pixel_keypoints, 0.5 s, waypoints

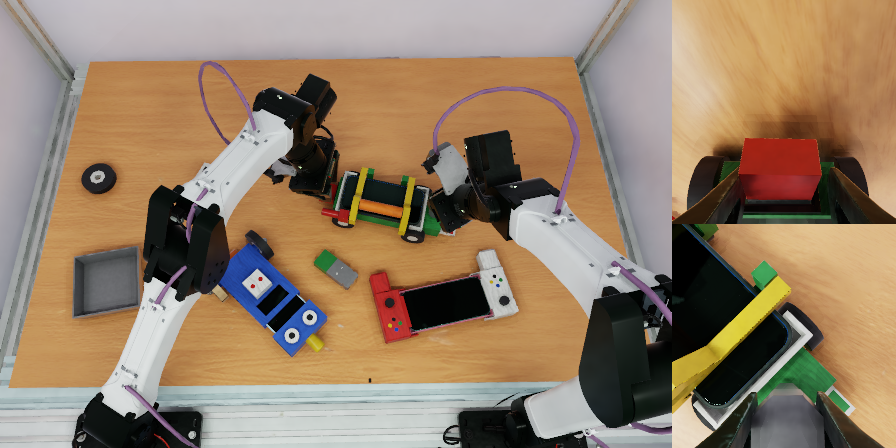R 184 -40 864, -27 -5 96, 85 -48 22, 30. L -14 -68 926, 33 43 84, 23 -90 37, 42. Camera 863, 1 -40 -92

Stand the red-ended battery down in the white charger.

R639467500594473502610460498 L468401505494437502488470506
